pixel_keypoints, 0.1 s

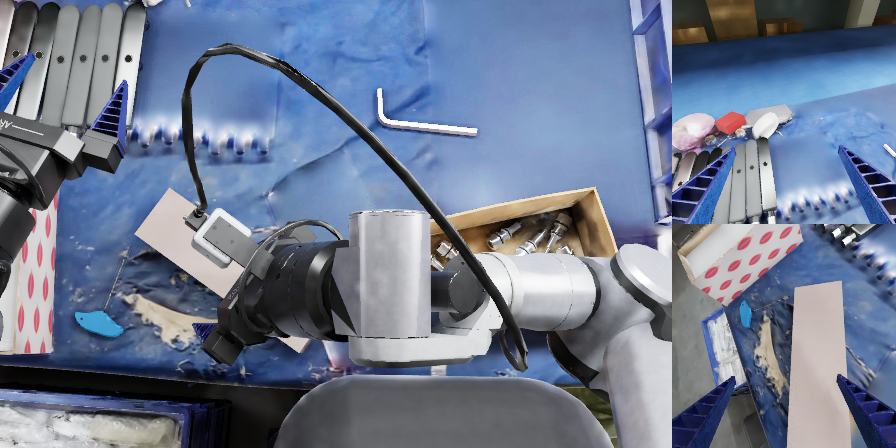R -125 72 766, -64 3 77, 49 -75 44, 103. L -266 -152 689, 31 -85 42, 95 29 -11, 103. Camera 865, -4 -19 -98

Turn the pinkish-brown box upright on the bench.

R436611518354652538416522513
